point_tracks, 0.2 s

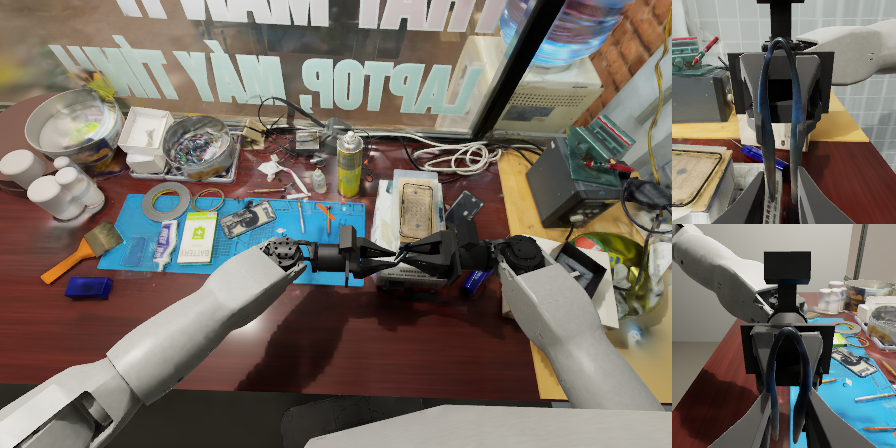R 133 57 635, -100 -2 2, 3 -88 47, 20. L 109 70 660, 100 3 -2, -3 88 -47, 20. Base. Head -12 62. Camera 818, 0 -47 -88
0: (468.9, 255.6, 0.633)
1: (406.4, 263.7, 0.626)
2: (404.9, 244.5, 0.645)
10: (330.4, 257.5, 0.663)
11: (391.1, 268.8, 0.651)
12: (390.2, 249.9, 0.670)
base: (0.000, 0.000, 0.000)
head: (-0.214, 1.081)

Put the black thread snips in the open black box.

0: (468.9, 255.6, 0.632)
1: (406.0, 258.8, 0.630)
2: (405.3, 249.1, 0.640)
10: (330.4, 257.4, 0.663)
11: (391.5, 275.4, 0.645)
12: (389.9, 243.7, 0.676)
